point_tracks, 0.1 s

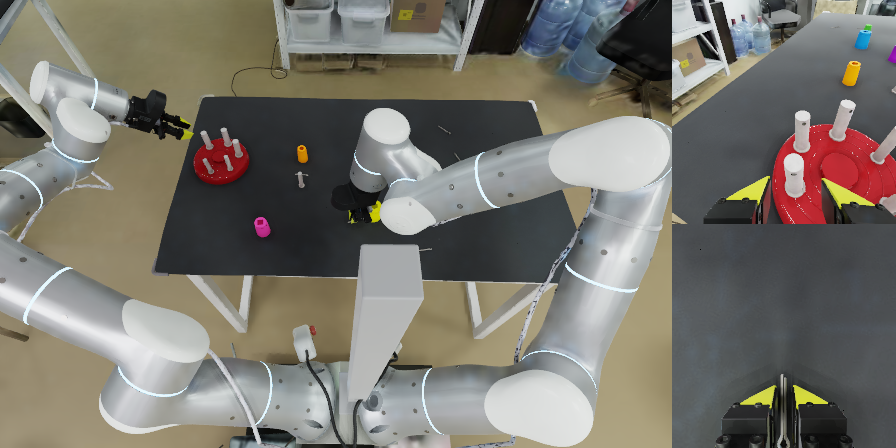R 55 -17 1112, -15 53 83, -30 -83 47, 11. L -453 -283 1158, 66 13 74, 36 80 -47, 35. Camera 969, -1 -50 -87
0: (363.6, 193.6, 1.012)
1: (356.5, 222.6, 1.105)
2: (353.1, 214.0, 1.120)
10: (145.9, 117.2, 1.069)
11: (188.3, 136.9, 1.145)
12: (185.1, 124.3, 1.171)

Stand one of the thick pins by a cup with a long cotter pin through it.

0: (363.6, 194.8, 1.016)
1: (356.5, 223.5, 1.109)
2: (353.2, 215.1, 1.123)
10: (145.9, 117.2, 1.070)
11: (188.3, 137.0, 1.145)
12: (185.1, 124.2, 1.171)
